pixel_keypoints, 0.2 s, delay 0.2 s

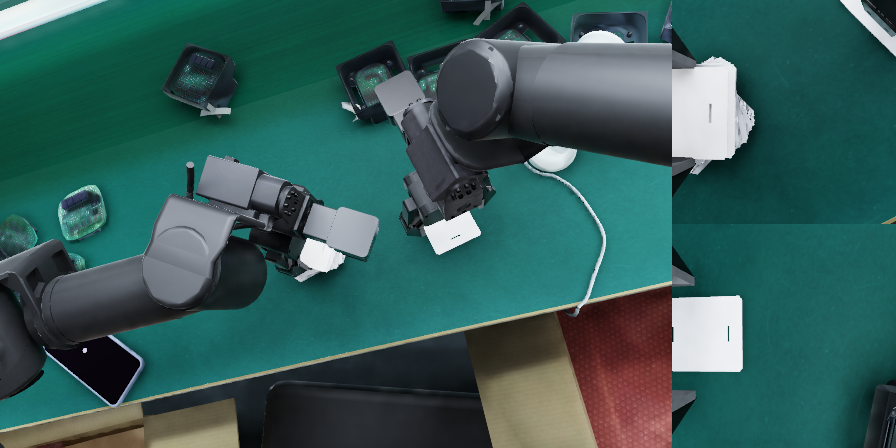R 148 -14 712, 23 28 93, 89 -44 -9, 77. L -40 24 747, 23 27 93, -33 92 -19, 64. Camera 730, -24 -27 -93

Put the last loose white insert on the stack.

R607436500576509500646458500 L446490496465566498483488496
